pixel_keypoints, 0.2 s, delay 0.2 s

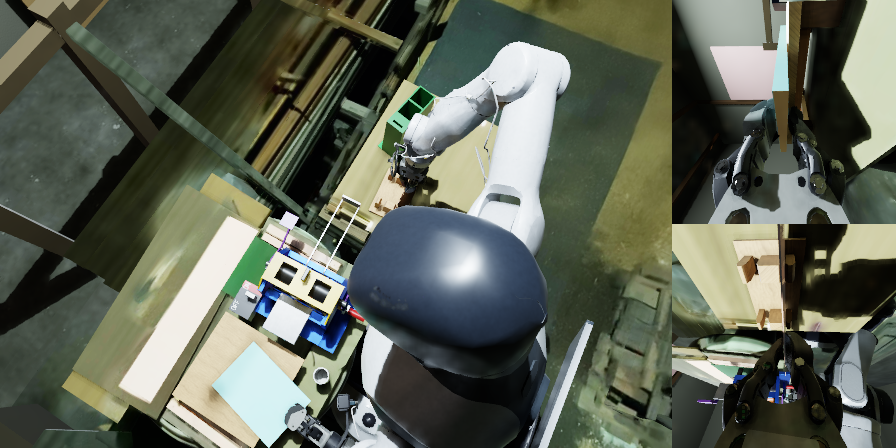R 207 -115 1329, -6 40 91, 90 42 -12, 2. L -114 487 1173, -81 -55 18, 0 30 95, 13. Camera 1337, 0 -31 -95

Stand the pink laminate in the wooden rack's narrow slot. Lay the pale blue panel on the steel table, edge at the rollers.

R579411503563437503577447502 L494825500457780495456782505
